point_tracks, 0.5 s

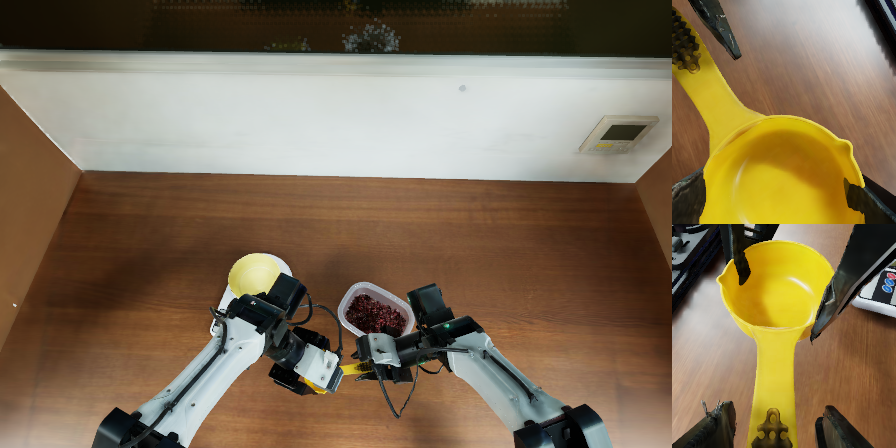R 46 281 783, -83 41 38, -18 -85 50, 35. L -32 290 771, 51 63 58, -43 78 -46, 63. Camera 941, 0 -50 -87
0: (415.0, 350.0, 0.737)
1: (362.6, 382.3, 0.769)
2: (356.6, 353.5, 0.797)
10: (282.7, 346.4, 0.701)
11: (309.6, 395.4, 0.752)
12: (329.0, 354.6, 0.790)

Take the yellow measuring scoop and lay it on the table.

0: (415.1, 350.2, 0.737)
1: (361.4, 376.1, 0.775)
2: (358.0, 359.7, 0.791)
10: (282.7, 346.4, 0.701)
11: (310.4, 393.5, 0.754)
12: (328.2, 356.3, 0.788)
